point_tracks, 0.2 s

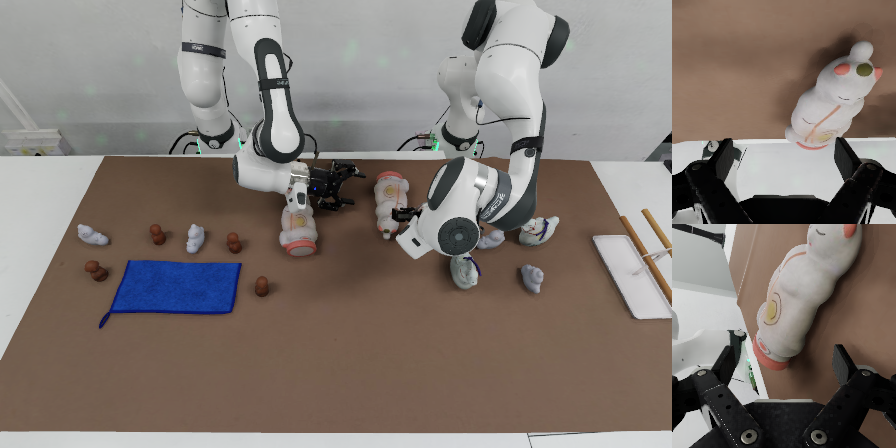R 65 -98 1065, 89 10 44, -33 80 49, 84. L 214 -32 985, 1 -16 99, -100 -4 1, 86. Camera 875, 2 -60 -80
0: (320.0, 182.9, 1.013)
1: (365.9, 173.0, 1.039)
2: (352.4, 204.6, 1.091)
10: (428.7, 218.3, 0.866)
11: (397.9, 211.0, 0.985)
12: (438.7, 212.6, 0.985)

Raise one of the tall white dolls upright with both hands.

0: (325.0, 181.6, 0.998)
1: (371.5, 170.3, 1.022)
2: (359.0, 203.5, 1.072)
10: (428.7, 218.3, 0.866)
11: (397.9, 211.0, 0.985)
12: (438.6, 212.6, 0.984)
